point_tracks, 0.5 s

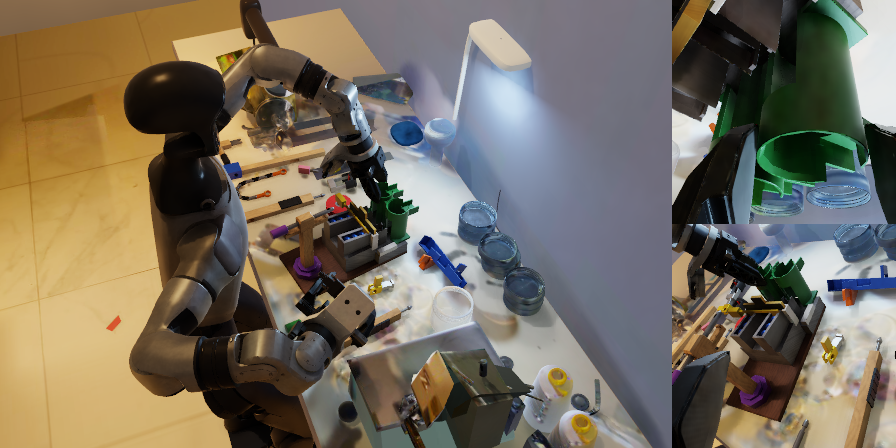R 22 103 962, 39 -44 81, 74 68 1, 72. L 86 -65 1295, 37 72 59, 30 -69 66, 44. Camera 1028, 0 -67 -75
0: (317.0, 342.9, 0.866)
1: (328.0, 273.4, 0.962)
2: (374.3, 316.1, 0.963)
10: (358.2, 142.7, 1.225)
11: (384.0, 180.4, 1.316)
12: (375.5, 201.9, 1.274)

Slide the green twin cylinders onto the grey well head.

0: (317.0, 343.0, 0.866)
1: (328.1, 273.6, 0.962)
2: (374.2, 316.1, 0.963)
10: (355.8, 144.2, 1.222)
11: (379.1, 188.9, 1.299)
12: (376.3, 195.7, 1.286)
